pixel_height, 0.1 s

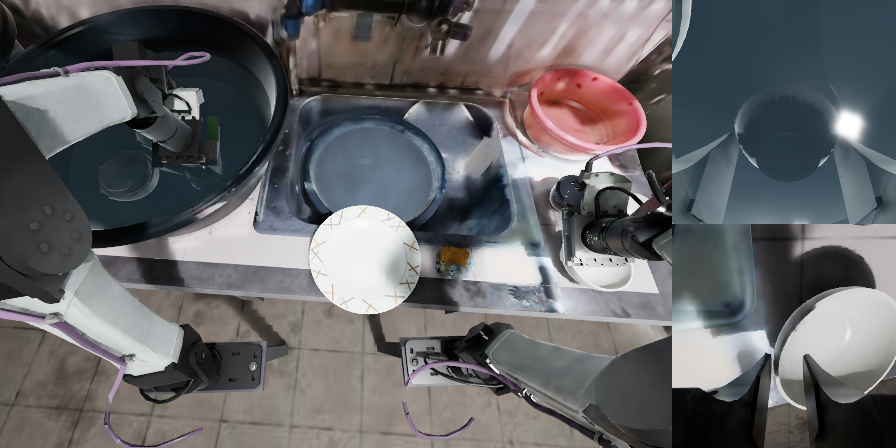R 464 496 150, 30 89 35, 95 -29 -7, 26. L -290 509 346, 0 94 33, 100 -1 2, 77. Camera 752, 1 92 39, 100 -2 0

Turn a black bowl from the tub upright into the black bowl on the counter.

R576255264497501502501 L203170235498500500460
